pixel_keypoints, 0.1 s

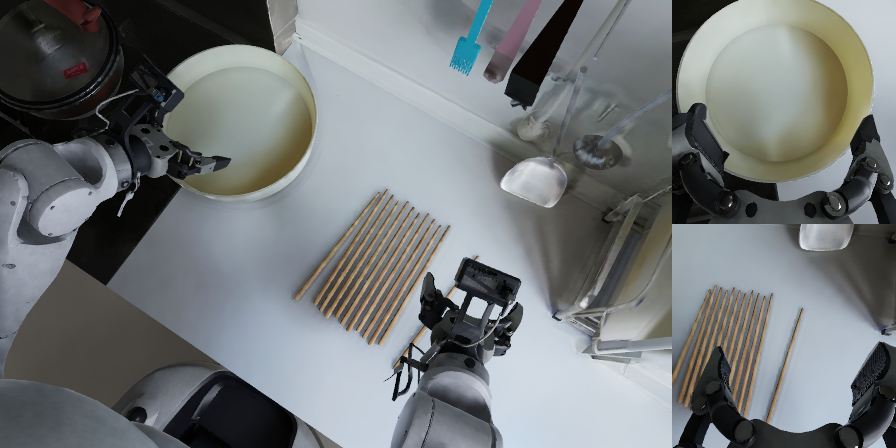R 191 95 719, 31 -56 77, 92 38 -9, 121. L -210 -139 781, 55 -39 74, 74 65 -20, 121. Camera 852, 0 -28 -96

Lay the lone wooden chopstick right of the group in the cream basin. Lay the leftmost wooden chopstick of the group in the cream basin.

R622697499599582499665624504 L303400495390403505347342496
